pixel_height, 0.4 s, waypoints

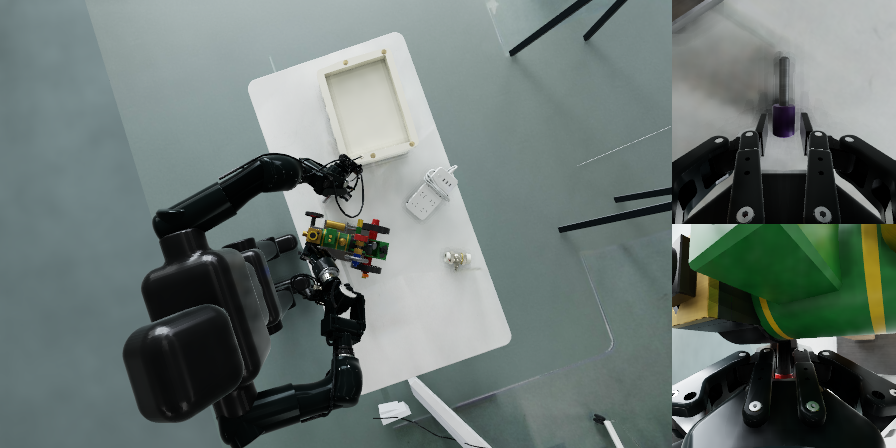R -86 1312 -15, -39 71 59, 79 58 -18, 15. L -9 1393 178, -4 100 -2, -77 -2 63, 34. Camera 1414, 0 100 4, 100 0 0

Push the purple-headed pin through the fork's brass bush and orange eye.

R310244102500500500485 L334190018501501500466
